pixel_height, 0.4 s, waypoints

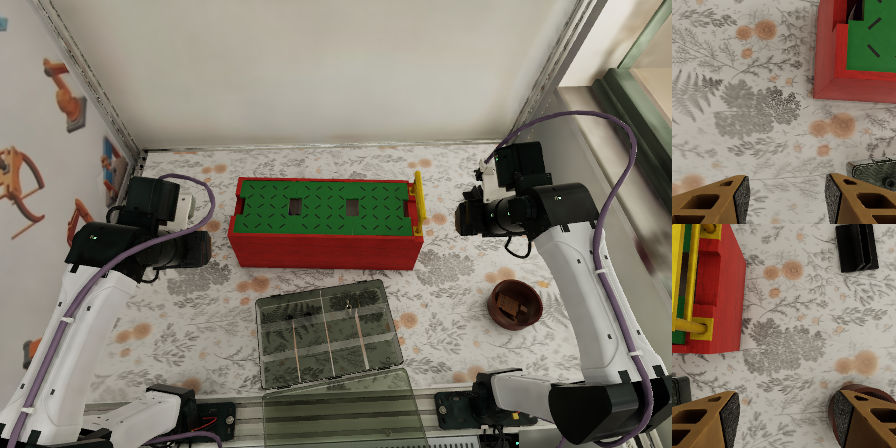R 281 622 412, -2 87 49, 100 0 4, 49. L -270 640 357, -2 87 48, 100 0 5, 40. Camera 879, 1 84 54, 100 -1 0

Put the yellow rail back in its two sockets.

done
